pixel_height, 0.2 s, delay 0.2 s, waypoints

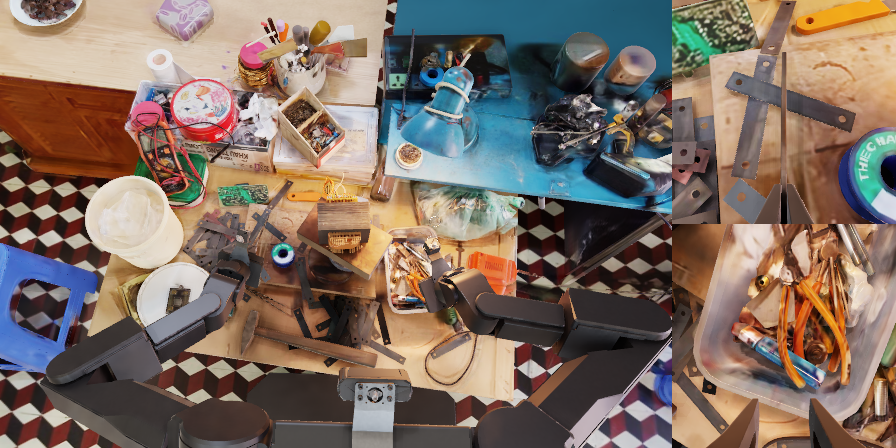R 209 1118 271, -22 95 20, 92 13 38, 25. L -190 1194 386, 24 65 72, 95 1 -32, 3. Camera 1267, 0 93 35, 100 -1 0

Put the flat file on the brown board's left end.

R429289150500500500501 L253248070500498500497
